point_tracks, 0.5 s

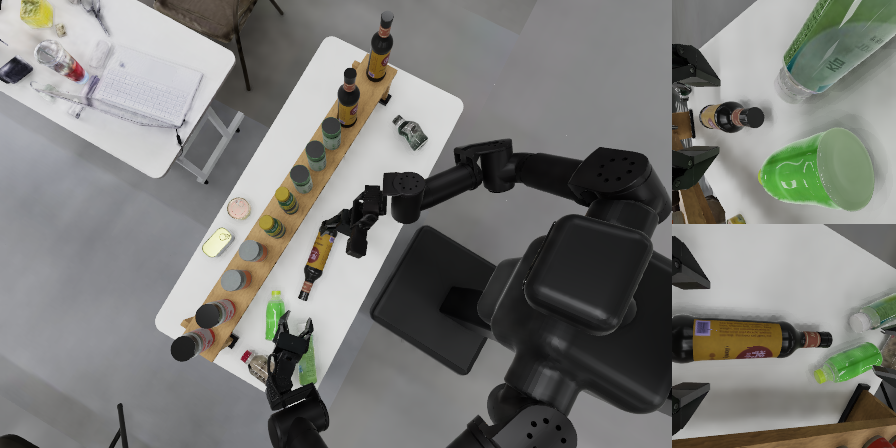R -4 45 1030, -48 46 75, -87 -37 -33, 86. L -112 280 984, 15 -60 79, -93 -36 -10, 59. Camera 1124, 0 -14 -99
0: (355.0, 220.3, 0.941)
1: (349.4, 244.5, 1.048)
2: (319.7, 232.4, 1.013)
10: (287.4, 355.3, 0.889)
11: (285.6, 314.0, 0.980)
12: (310.5, 322.9, 0.988)

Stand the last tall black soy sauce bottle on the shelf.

0: (352.5, 221.4, 0.950)
1: (347.2, 245.2, 1.057)
2: (317.6, 233.2, 1.022)
10: (290.3, 343.2, 0.917)
11: (288.1, 304.2, 1.007)
12: (312.5, 312.8, 1.015)
